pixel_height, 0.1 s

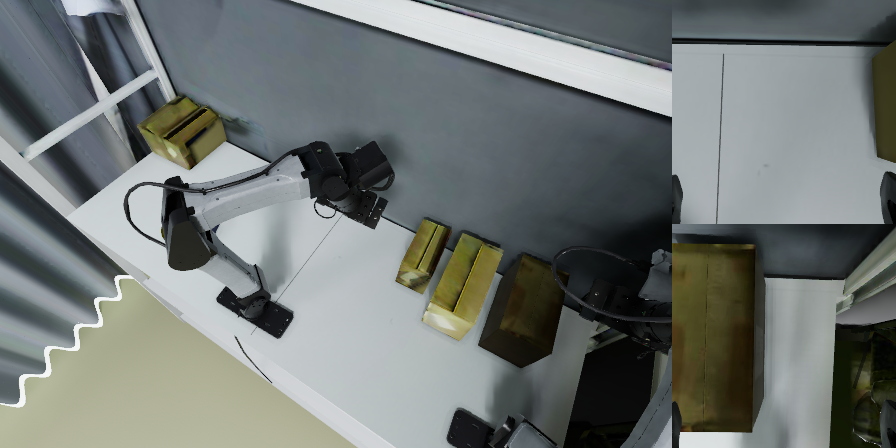R 483 583 204, 22 89 40, 87 0 -49, 98. L 46 633 476, 24 88 42, 87 0 -50, 97. Camera 851, 0 83 56, 100 0 0

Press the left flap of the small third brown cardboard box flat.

done
